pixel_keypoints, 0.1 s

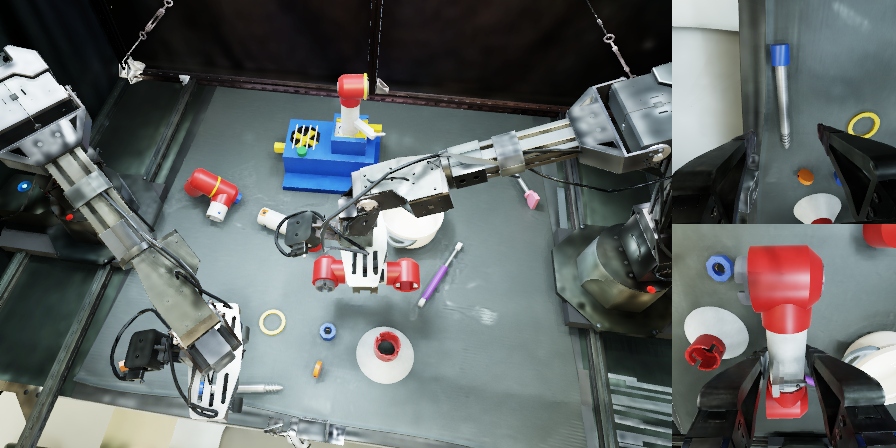R 50 77 761, 3 53 84, 6 -84 53, 34. L -150 230 697, -2 53 85, 0 -85 53, 59. Camera 777, -2 -54 -84

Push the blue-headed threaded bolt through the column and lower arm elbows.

R504515542504578548506562524 L385695500403689502396774498
